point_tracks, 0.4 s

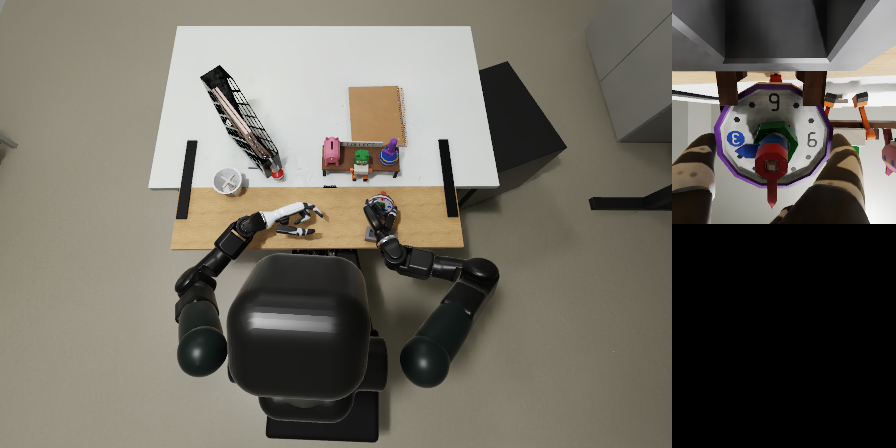R 145 -73 1138, 21 -76 62, -97 -21 7, 79, tips 13 14 207, 18 109 203, -3 55 138, -25 64 135, -47 75 136. L -59 -4 1088, 92 34 -20, 39 -80 45, 50, tips 6 40 185, 15 140 186, 25 88 133, 47 96 126, 69 107 120. Camera 1120, 1 -32 -95
0: (374.6, 229.6, 1.063)
1: (394.3, 205.0, 1.134)
2: (365.0, 198.8, 1.141)
3: (0.013, 0.014, 0.207)
4: (0.018, 0.109, 0.203)
5: (-0.003, 0.055, 0.138)
6: (-0.025, 0.064, 0.135)
7: (-0.047, 0.075, 0.136)
10: (283.9, 210.4, 1.113)
11: (321.9, 214.3, 1.104)
12: (312.7, 231.7, 1.072)
13: (0.006, 0.040, 0.185)
14: (0.015, 0.140, 0.186)
15: (0.025, 0.088, 0.133)
16: (0.047, 0.096, 0.126)
17: (0.069, 0.107, 0.120)

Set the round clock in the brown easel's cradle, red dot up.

0: (374.6, 231.2, 1.068)
1: (387.7, 205.4, 1.141)
2: (371.7, 202.0, 1.144)
10: (283.9, 210.4, 1.113)
11: (322.4, 213.4, 1.105)
12: (312.3, 232.6, 1.071)
14: (0.016, 0.139, 0.186)
